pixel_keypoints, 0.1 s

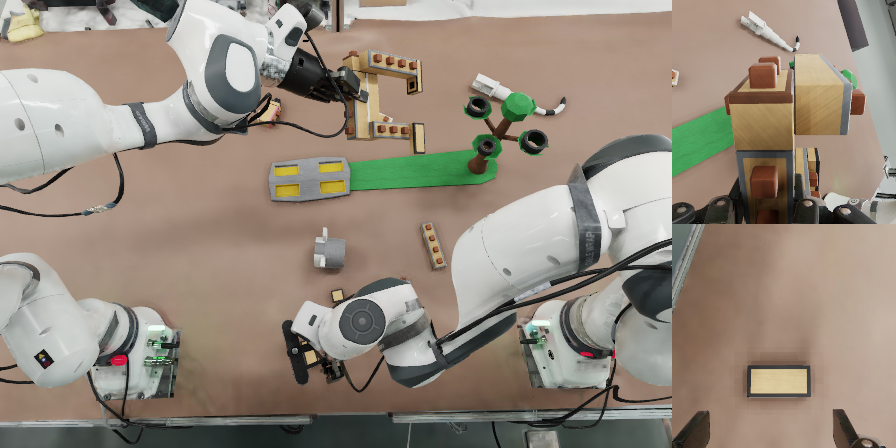R -41 288 916, -24 41 88, -32 -89 32, 86. L 41 -249 790, 78 15 61, 61 2 -79, 31. Camera 1032, -1 -35 -94

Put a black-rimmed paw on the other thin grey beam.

R487677531483721528471658526 L471279500524312516517316485
